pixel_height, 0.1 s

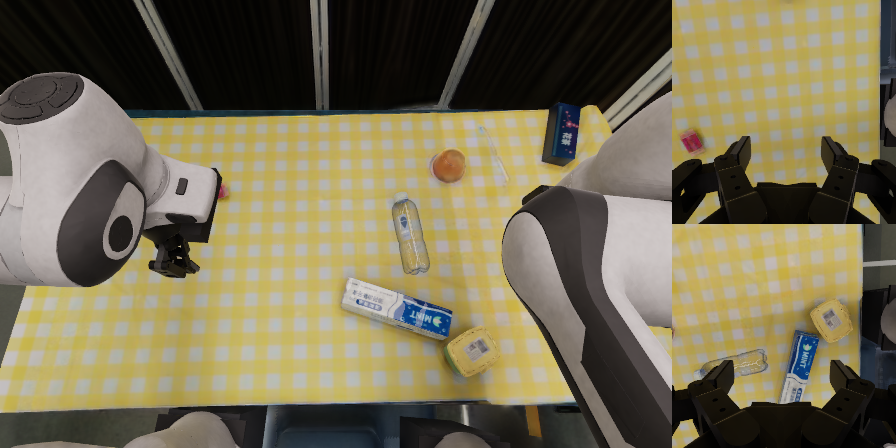R 270 545 169, -2 100 -1, -10 -1 -99, 85. L -220 579 200, 6 100 -4, -8 -4 -100, 63. Camera 843, 0 93 38, 100 0 0

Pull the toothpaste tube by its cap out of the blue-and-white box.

L215249237499502491463
